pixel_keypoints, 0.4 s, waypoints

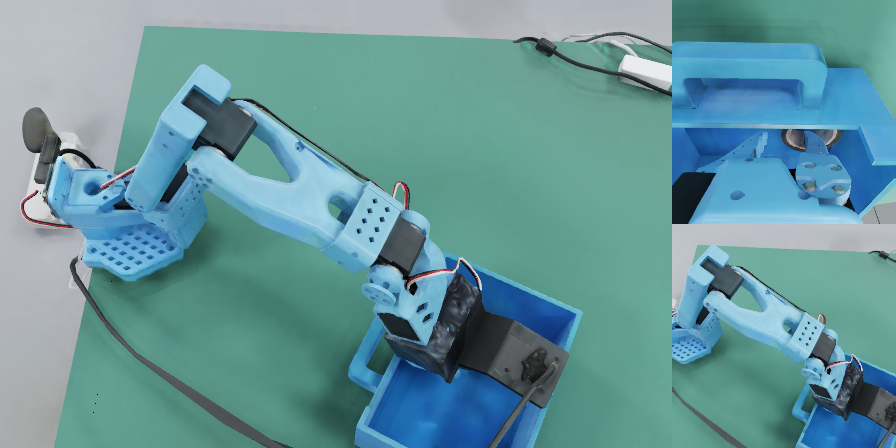R 103 107 569, 37 60 71, 45 -79 43, 29. Camera 583, 0 -48 -88

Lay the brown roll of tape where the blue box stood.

R586579513613734512635653515
